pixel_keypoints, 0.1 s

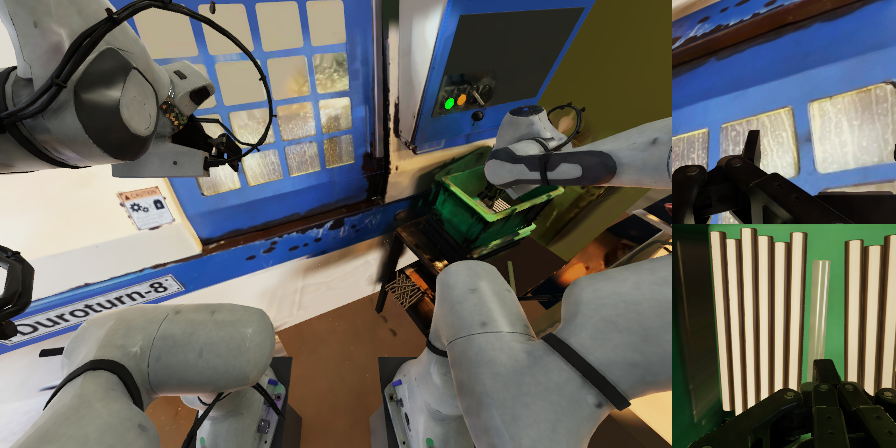R 538 -67 845, 24 60 76, -88 46 -9, 0. L -264 -121 534, 2 28 96, -100 1 2, 88. Camera 700, 0 -69 -72

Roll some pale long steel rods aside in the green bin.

R661435502653472501652474502
